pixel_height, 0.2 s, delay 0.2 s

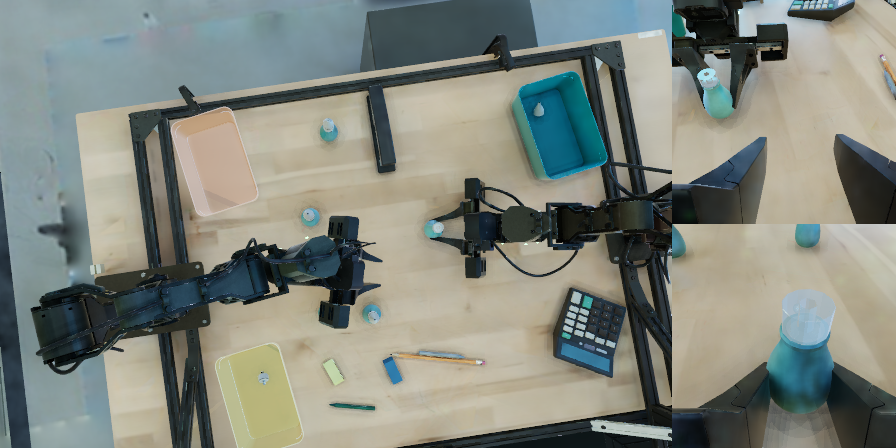R 198 983 51, -88 47 1, 1 0 100, 28. L 64 892 -32, 84 53 -8, -11 2 -99, 37. Camera 1009, 0 100 6, 100 0 0

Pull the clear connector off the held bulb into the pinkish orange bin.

R437229026500500500487 L397251100499477488501
